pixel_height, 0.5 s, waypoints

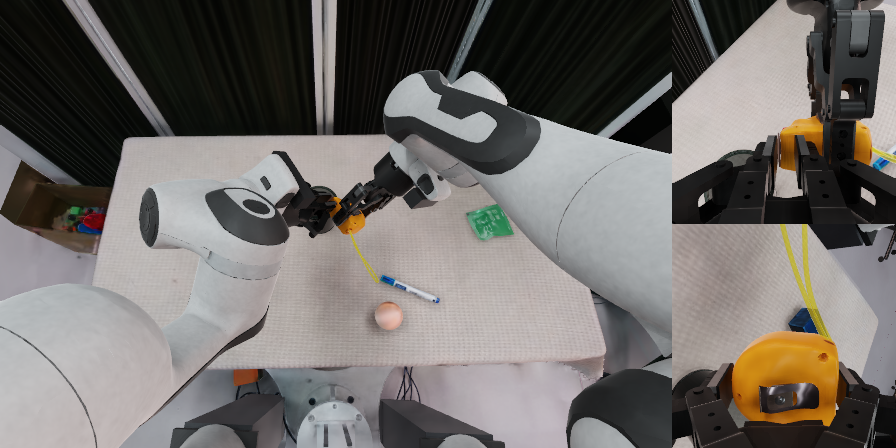R 45 659 266, -60 72 -36, -61 -70 -37, 65. L -6 619 280, 61 69 38, 53 0 -85, 13. Camera 847, 2 93 36, 100 -3 0

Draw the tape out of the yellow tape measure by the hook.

R348218190499499501460 L326200217498501502487
